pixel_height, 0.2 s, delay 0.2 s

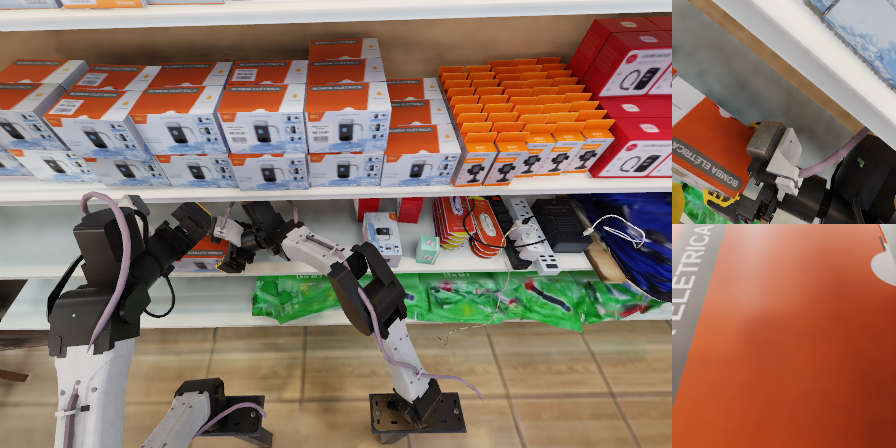R -302 679 456, -88 48 6, 0 -12 99, 69. L -303 475 366, -4 47 88, 76 -55 33, 94. Camera 748, -1 78 62, 100 1 0

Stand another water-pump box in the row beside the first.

R224247057487498497480 L182233260495500502501
